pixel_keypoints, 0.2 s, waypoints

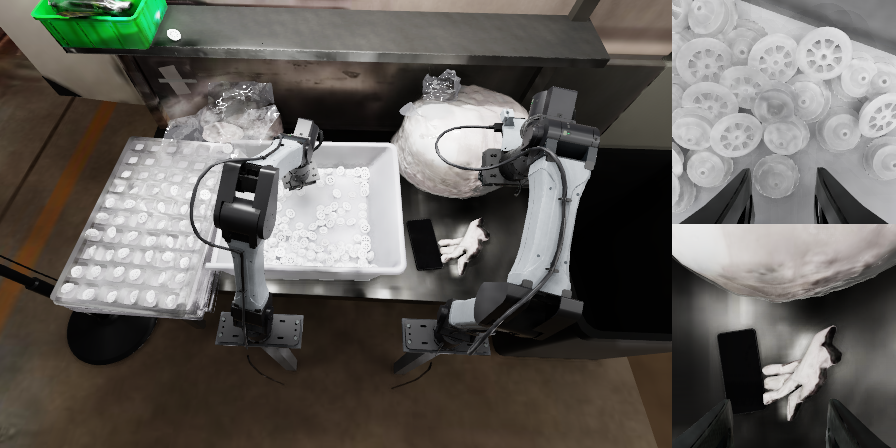R 331 -103 735, 1 4 100, 100 4 -1, 46. L -107 -122 1035, -8 20 98, 95 -29 13, 32. Camera 901, 0 -48 -88

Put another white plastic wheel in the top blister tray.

R685409500638426500672428500 L464426511475443511455451508
